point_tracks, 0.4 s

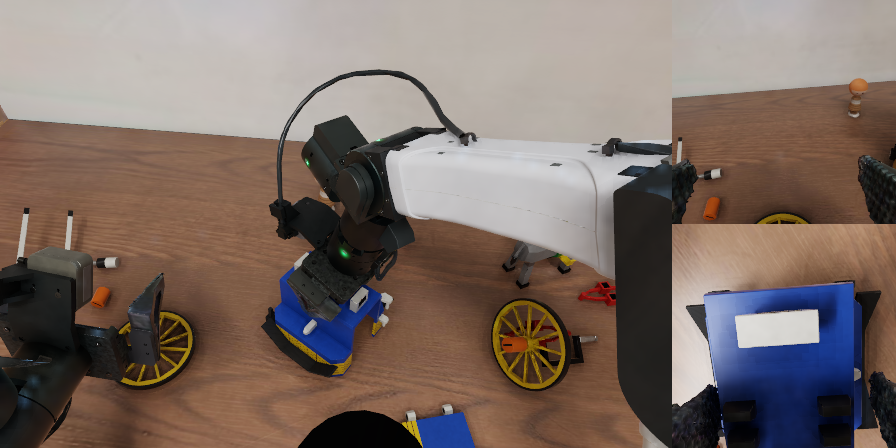R -5 82 581, -25 54 80, 61 -55 56, 82. L -237 60 463, 11 -61 79, 99 16 -1, 92. Camera 567, 3 -70 -71
0: (358.7, 239.4, 0.485)
1: (306.6, 312.5, 0.552)
2: (355.1, 263.0, 0.610)
10: (35.8, 384.4, 0.369)
11: (162.0, 290.5, 0.463)
12: (56.9, 273.0, 0.464)

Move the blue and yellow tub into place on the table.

0: (354.0, 246.5, 0.492)
1: (313.9, 310.8, 0.568)
2: (344.8, 278.7, 0.606)
10: (35.7, 384.4, 0.369)
11: (161.9, 290.4, 0.462)
12: (56.8, 272.9, 0.464)
